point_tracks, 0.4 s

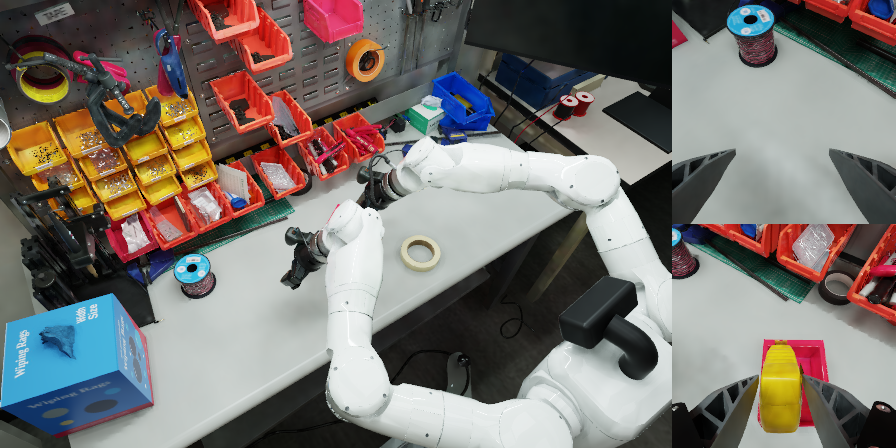R 58 -39 1232, -55 31 78, 40 -72 57, 38. L -112 110 1162, -53 34 77, 37 -73 58, 81. Camera 1125, 1 -61 -79
0: (386.0, 192.9, 1.139)
1: (353.5, 217.0, 1.216)
2: (361.5, 201.7, 1.249)
10: (315.4, 253.7, 1.070)
11: (299.9, 252.4, 1.192)
12: (282.9, 284.0, 1.133)

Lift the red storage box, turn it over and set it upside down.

0: (386.1, 192.4, 1.138)
1: (356.1, 211.4, 1.225)
2: (358.9, 206.1, 1.236)
10: (315.3, 253.7, 1.070)
11: (299.8, 252.3, 1.192)
12: (282.8, 283.9, 1.133)
